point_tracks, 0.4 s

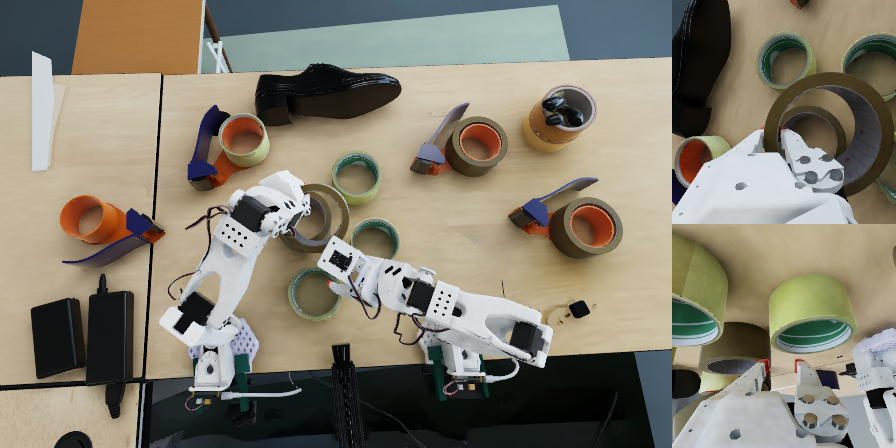R 2 84 613, -65 -8 75, -46 83 -31, 22. L -45 -41 576, 28 -21 94, 39 92 9, 7. Camera 696, 2 -26 -96
0: (395.8, 293.6, 0.523)
1: (343.2, 265.7, 0.620)
2: (330.9, 289.1, 0.607)
10: (269.6, 210.8, 0.463)
11: (309.0, 205.0, 0.577)
12: (301.7, 187.8, 0.575)

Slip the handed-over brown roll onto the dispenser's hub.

0: (409.6, 298.1, 0.474)
1: (351.2, 270.2, 0.573)
2: (342.0, 297.9, 0.563)
10: (278.0, 221.4, 0.459)
11: (317.8, 211.6, 0.571)
12: (314.4, 198.4, 0.568)
